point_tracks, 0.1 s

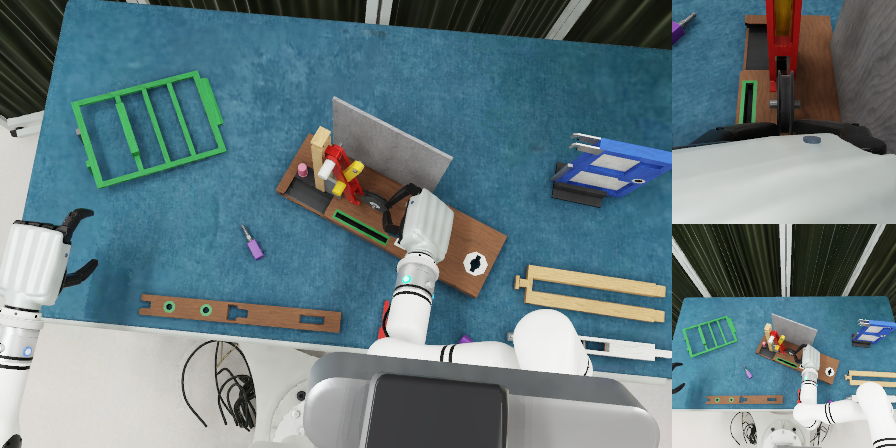R 89 -27 1060, -62 -22 75, 49 -85 16, 11, tips -9 85 130, -7 120 136, -15 90 84, -33 89 79, -52 94 76. L -368 22 934, 38 -31 87, 8 -93 -36, 71, tips -7 49 137, -7 137 145, 6 84 87, 23 85 82, 42 91 79. Camera 1118, 0 -21 -98
0: (441.3, 223.7, 0.969)
1: (383.9, 216.0, 1.057)
2: (392.7, 200.5, 1.062)
3: (-0.009, 0.085, 0.130)
4: (-0.007, 0.120, 0.136)
5: (-0.015, 0.090, 0.084)
6: (-0.033, 0.089, 0.079)
7: (-0.052, 0.094, 0.076)
10: (23.9, 268.7, 0.829)
11: (87.1, 210.1, 0.917)
12: (91.2, 266.1, 0.950)
13: (-0.007, 0.049, 0.137)
14: (-0.007, 0.137, 0.145)
15: (0.006, 0.084, 0.087)
16: (0.023, 0.085, 0.082)
17: (0.042, 0.091, 0.079)

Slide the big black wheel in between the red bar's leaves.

0: (438.1, 223.5, 0.972)
1: (382.6, 213.3, 1.061)
2: (388.3, 203.3, 1.064)
3: (-0.009, 0.084, 0.130)
10: (23.9, 268.7, 0.829)
11: (86.9, 207.9, 0.916)
12: (91.4, 268.1, 0.951)
13: (-0.007, 0.050, 0.137)
14: (-0.007, 0.136, 0.145)
